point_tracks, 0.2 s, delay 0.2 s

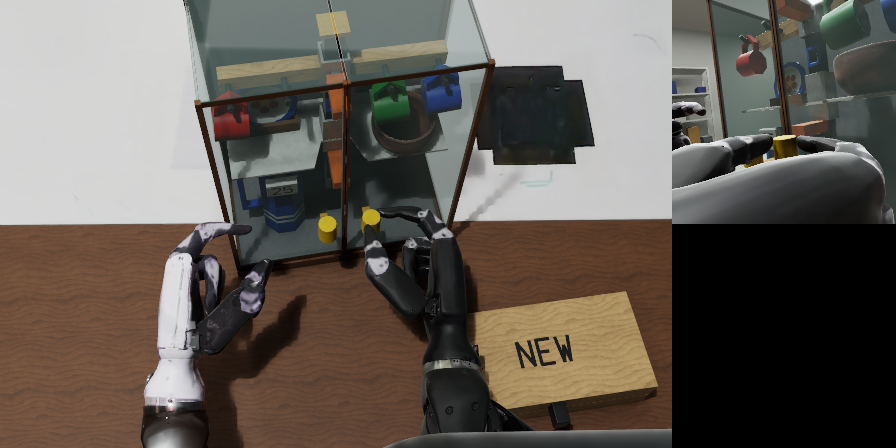R 38 -3 811, -72 -69 -7, 58 -66 48, 18, tips -25 93 163, -28 138 170, -36 102 114, -47 103 106, -63 105 95. L -76 24 768, 85 -53 7, -53 -85 0, 28, tips 13 107 154, 13 160 153, 27 113 100, 43 111 100, 65 111 101. Camera 858, 0 -46 -89
0: (461.6, 303.4, 0.818)
1: (364.0, 233.3, 0.801)
2: (385.4, 208.0, 0.820)
3: (-0.025, 0.093, 0.163)
4: (-0.028, 0.138, 0.170)
5: (-0.036, 0.102, 0.114)
6: (-0.047, 0.103, 0.106)
7: (-0.063, 0.105, 0.095)
10: (144.1, 318.3, 0.759)
11: (241.5, 227.5, 0.768)
12: (268.9, 271.6, 0.768)
13: (0.013, 0.107, 0.154)
14: (0.013, 0.160, 0.153)
15: (0.027, 0.113, 0.100)
16: (0.043, 0.111, 0.100)
17: (0.065, 0.111, 0.101)

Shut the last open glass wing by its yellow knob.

0: (457.7, 301.9, 0.823)
1: (354.1, 239.7, 0.804)
2: (384.9, 203.0, 0.831)
3: (-0.026, 0.091, 0.163)
4: (-0.028, 0.143, 0.171)
10: (141.3, 319.3, 0.759)
11: (237.7, 226.5, 0.767)
12: (268.2, 276.5, 0.767)
14: (0.013, 0.159, 0.153)
